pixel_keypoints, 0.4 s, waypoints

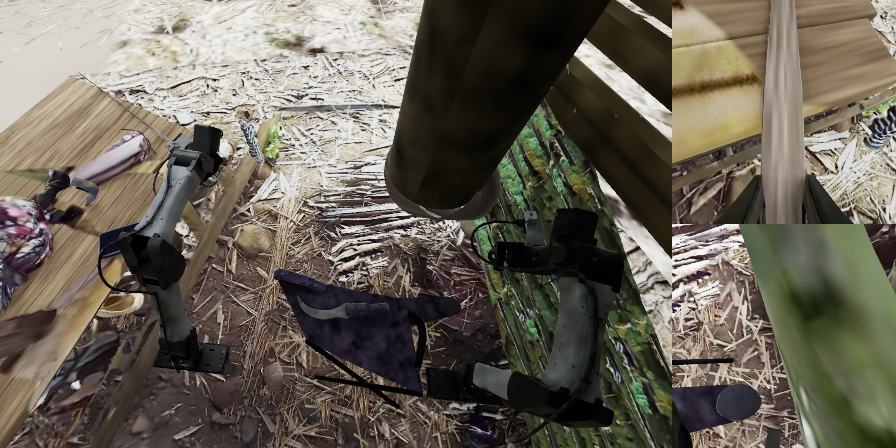R 437 82 751, 0 6 100, 100 8 -1, 98. L -426 -186 952, -47 -17 86, 60 -78 18, 21. Camera 1378, 2 -52 -85

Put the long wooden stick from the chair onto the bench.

R707553500 L370411498368408496364415500
